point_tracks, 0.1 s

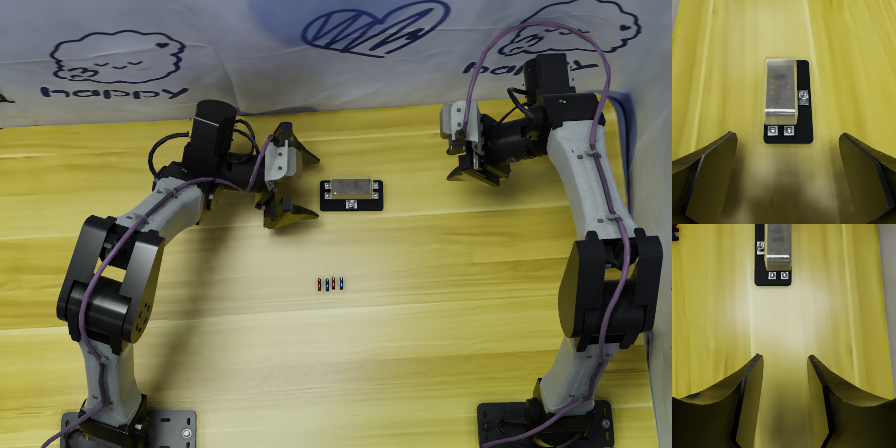R 173 -89 1286, -80 15 58, 0 -97 25, 35. L -37 -58 1345, 95 8 29, 0 97 -25, 85. Camera 1338, 0 -25 -97
0: (528.4, 147.5, 1.217)
1: (453.7, 181.7, 1.279)
2: (452.4, 146.0, 1.293)
10: (235.7, 179.4, 1.309)
11: (312.0, 219.2, 1.332)
12: (312.4, 154.2, 1.358)

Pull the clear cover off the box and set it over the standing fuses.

0: (528.4, 147.5, 1.217)
1: (453.7, 181.9, 1.279)
2: (452.4, 145.8, 1.293)
10: (237.3, 181.3, 1.315)
11: (313.9, 220.3, 1.335)
12: (313.9, 155.0, 1.361)
